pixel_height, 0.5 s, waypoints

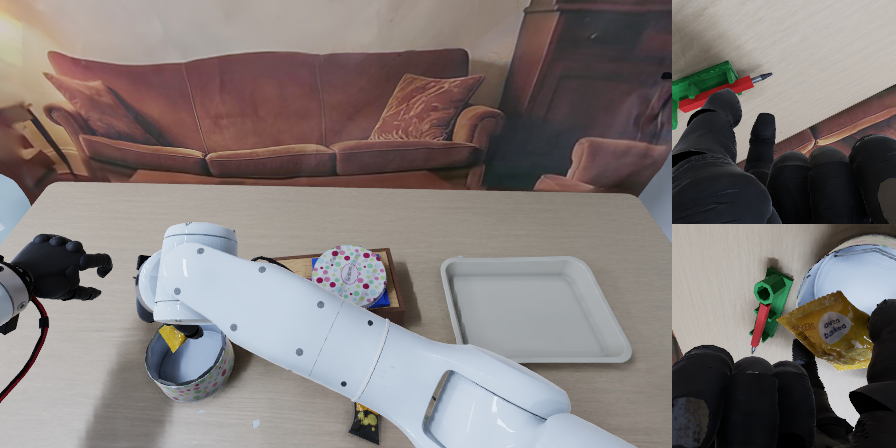R -234 539 319, 11 99 -10, 77 -15 -62, 54, tips -6 -116 196, -2 -182 199, -6 -136 119, 4 -134 105, 26 -135 103. L -418 557 390, 34 93 12, -3 -12 99, 25, tips 17 135 191, 19 171 187, -1 143 106, 14 142 90, 39 133 86. Camera 686, -1 73 69, 100 1 0

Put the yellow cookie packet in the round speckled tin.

R196342052499496498457t500500500i500500500 L100283129500500500502t501501500i500499499
